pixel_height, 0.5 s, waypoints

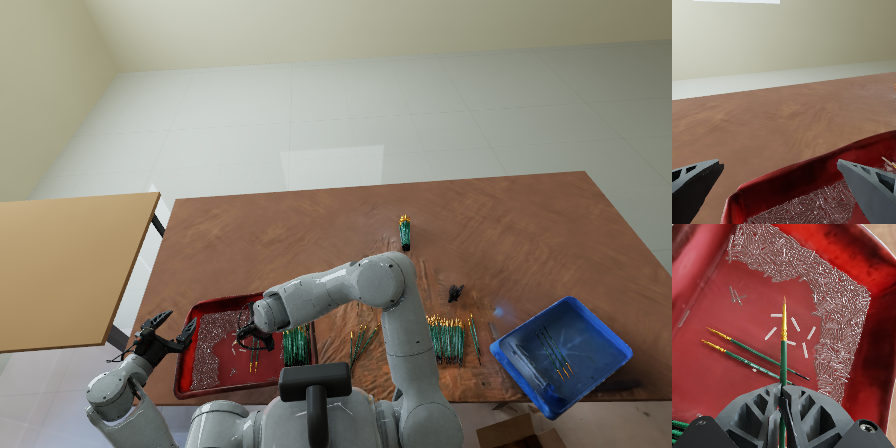R -279 1007 423, -45 88 13, -44 -35 83, 4. L -487 934 441, 28 28 92, 96 1 -30, 79. Camera 1152, -2 76 65, 100 3 0

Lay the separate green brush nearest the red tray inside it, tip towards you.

R259339097499433500496
